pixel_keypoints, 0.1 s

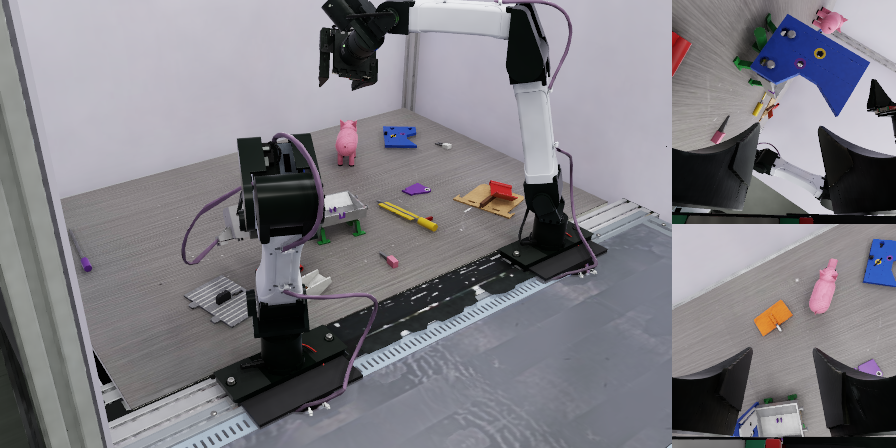R 4 -300 1487, -30 7 95, 95 5 30, 66. L -47 -30 1309, 18 -7 98, -24 -97 -2, 65. Camera 745, 0 -86 -50

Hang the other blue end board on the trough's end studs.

R527257550489266546529276547 L460481500470445500480507500
